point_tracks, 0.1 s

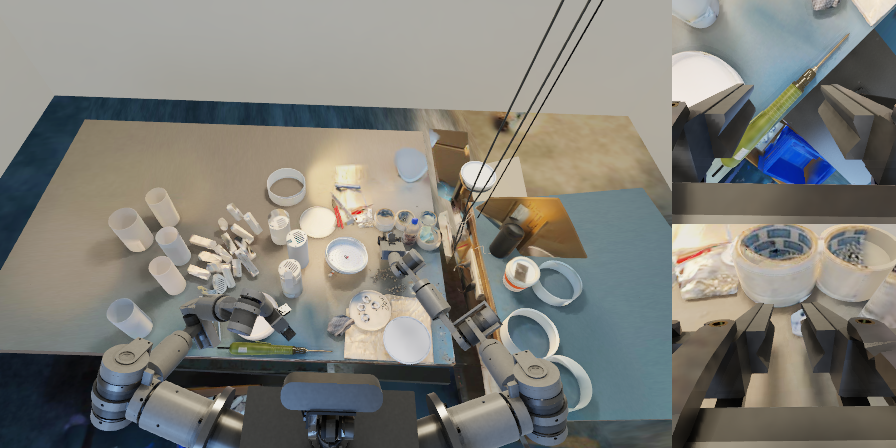R 224 53 1677, 3 -33 94, 100 5 -1, 21. L -171 336 1274, 11 46 88, 68 62 -40, 49. Camera 1463, 2 -56 -83
0: (391.2, 247.1, 1.564)
1: (383.4, 236.1, 1.677)
2: (392.9, 236.6, 1.677)
10: (274.5, 317.8, 1.168)
11: (290.4, 334.7, 1.260)
12: (277.1, 319.3, 1.288)

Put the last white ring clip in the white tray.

0: (391.1, 246.4, 1.569)
1: (383.6, 235.5, 1.683)
2: (392.8, 236.0, 1.683)
10: (274.6, 317.8, 1.168)
11: (290.6, 334.8, 1.259)
12: (276.9, 319.0, 1.288)
